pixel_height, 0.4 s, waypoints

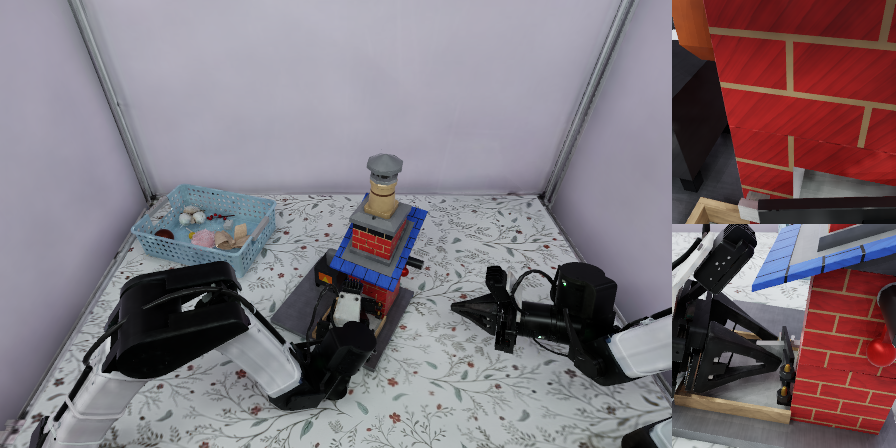R 210 549 429, -90 20 38, 36 -13 93, 0. L 29 634 488, 23 25 94, 97 3 -25, 33. Camera 678, 0 64 77, 100 1 0

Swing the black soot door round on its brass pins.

R460308129 L356312053498503497500
